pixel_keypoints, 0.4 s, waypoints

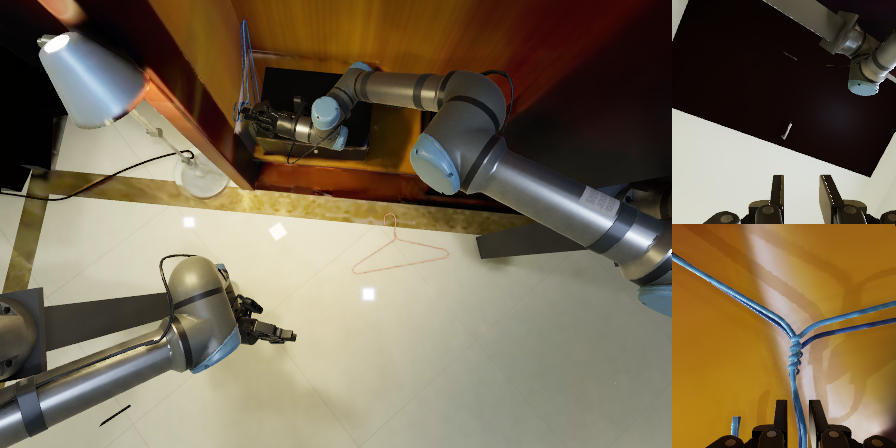R -280 -346 1014, -95 -28 10, -4 46 89, 17. L -129 316 915, 95 0 -30, -24 -58 -78, 26. Camera 1303, 1 -15 -99

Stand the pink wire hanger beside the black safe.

R457352494419330490422346498 L418660500453664504457669496
